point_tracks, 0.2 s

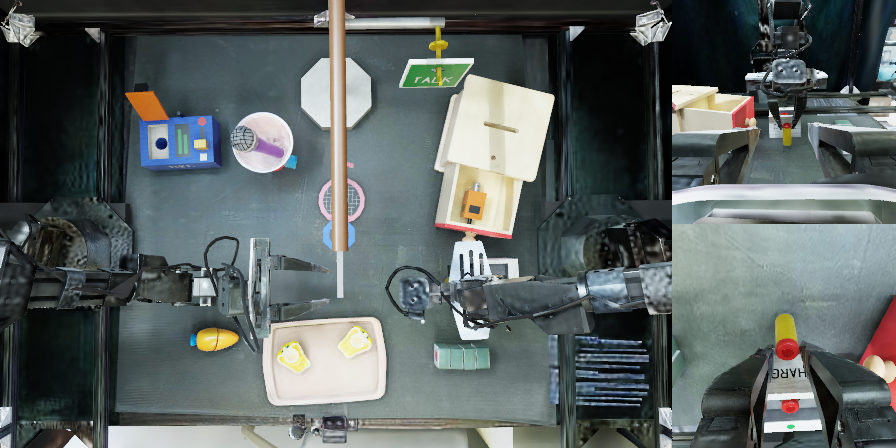R 214 106 799, 0 4 100, -4 -100 4, 17. L -22 96 701, 100 0 1, 0 100 -3, 37. Camera 861, 0 -4 -100
0: (479.6, 291.5, 0.679)
1: (458.6, 294.9, 0.798)
2: (457.5, 273.5, 0.800)
10: (243.9, 286.0, 0.700)
11: (321.9, 304.8, 0.700)
12: (322.1, 267.7, 0.702)

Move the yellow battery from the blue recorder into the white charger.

0: (479.9, 291.0, 0.687)
1: (460.8, 292.5, 0.806)
2: (459.8, 275.1, 0.808)
10: (243.9, 286.0, 0.700)
11: (321.9, 305.2, 0.701)
12: (322.1, 267.4, 0.702)
